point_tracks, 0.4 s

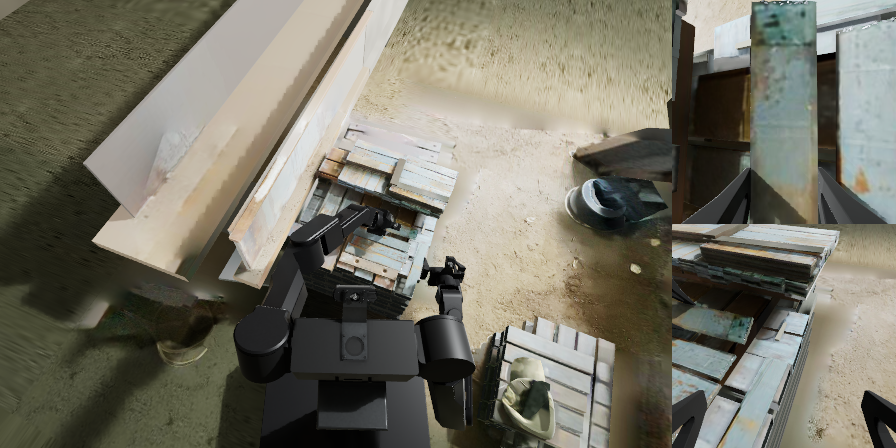R 370 133 1288, 3 -63 78, 100 4 -1, 99. L 209 8 1440, 59 21 78, -31 95 -2, 42. Camera 1288, 1 -50 -86
0: (446.2, 286.8, 1.195)
1: (422.6, 260.6, 1.289)
2: (455.8, 261.8, 1.288)
10: (373.1, 219.5, 1.346)
11: (385.8, 233.4, 1.439)
12: (390.6, 218.8, 1.441)

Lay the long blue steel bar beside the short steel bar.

0: (446.2, 286.8, 1.195)
1: (422.5, 260.5, 1.289)
2: (455.7, 261.7, 1.288)
10: (372.6, 222.1, 1.359)
11: (385.5, 234.3, 1.453)
12: (389.0, 223.4, 1.454)
